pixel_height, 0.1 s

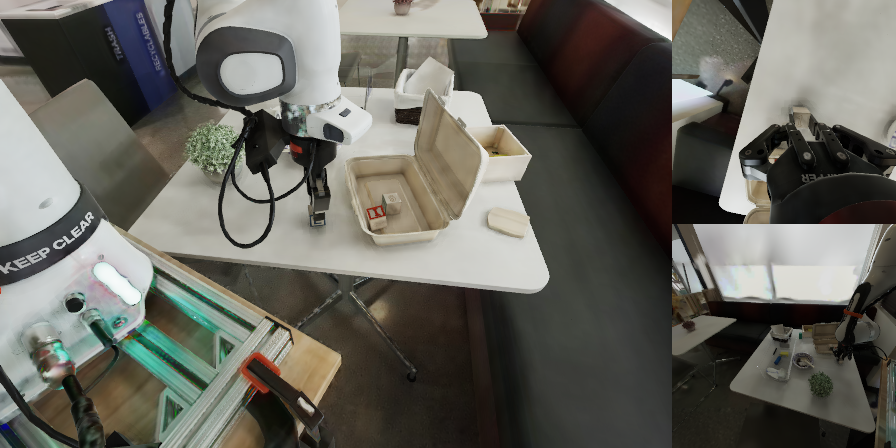R -45 405 453, -1 100 -1, -22 1 98, 30. Camera 442, -2 70 71, 100 2 0

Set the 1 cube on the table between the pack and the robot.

R320212030501500498470
